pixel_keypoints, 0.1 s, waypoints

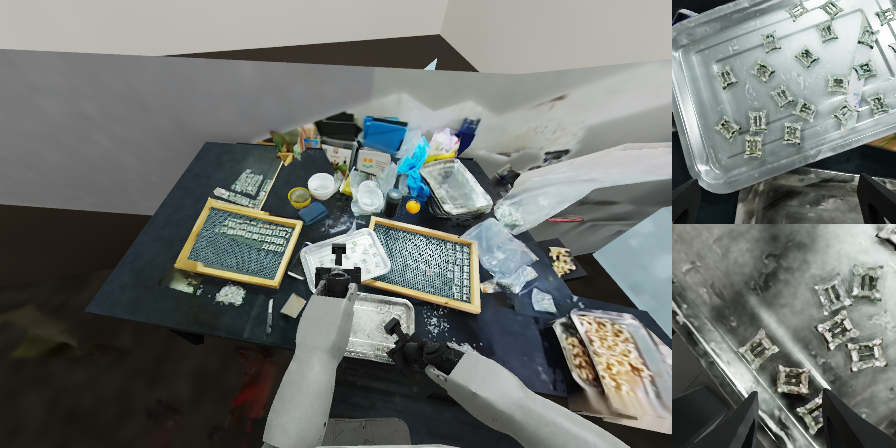R 174 383 841, -37 28 89, 75 -48 46, 37. L 7 163 879, 1 4 100, 100 2 -1, 89. Base. Camera 943, 1 -59 -81

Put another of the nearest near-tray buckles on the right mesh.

R581693503550698499564676505 L502586500 B500500500
